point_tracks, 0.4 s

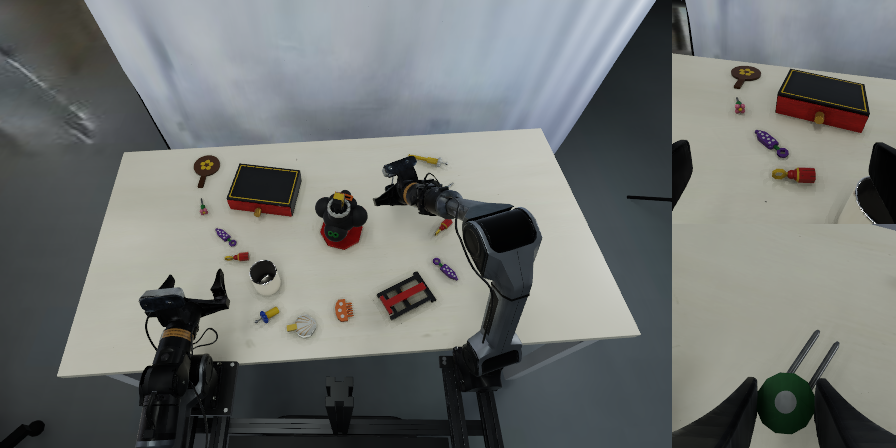R 159 -95 1042, -21 -18 96, 93 -33 15, 31. L -299 116 810, -5 -70 72, 99 -13 -5, 100. Camera 934, -1 -53 -85
0: (412.2, 193.8, 0.926)
1: (385.7, 192.3, 1.038)
2: (402.8, 186.4, 1.045)
10: (181.6, 329.1, 0.724)
11: (222.7, 275.2, 0.807)
12: (167.8, 281.9, 0.813)

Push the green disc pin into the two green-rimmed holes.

0: (394.9, 199.5, 0.844)
1: (371.7, 195.0, 0.957)
2: (386.9, 192.2, 0.963)
